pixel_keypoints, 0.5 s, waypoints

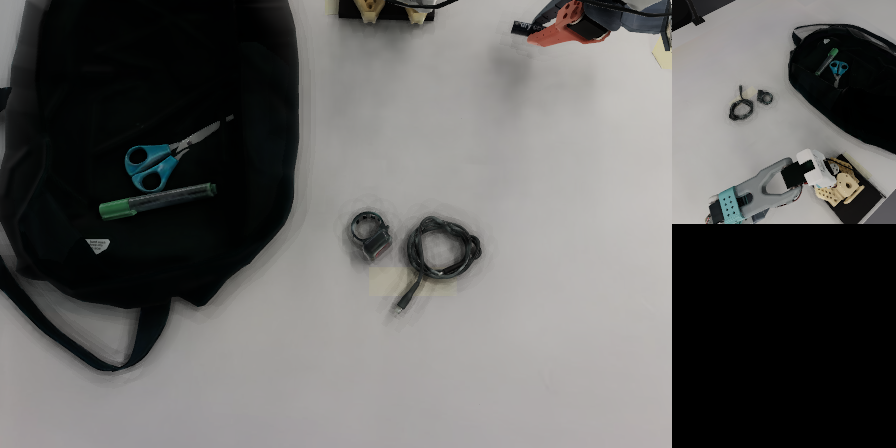R 218 -206 545, -38 3 92, 26 -95 14, 14. Camera 534, -4 -21 -98

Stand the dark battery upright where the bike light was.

R690175460637277486649258482
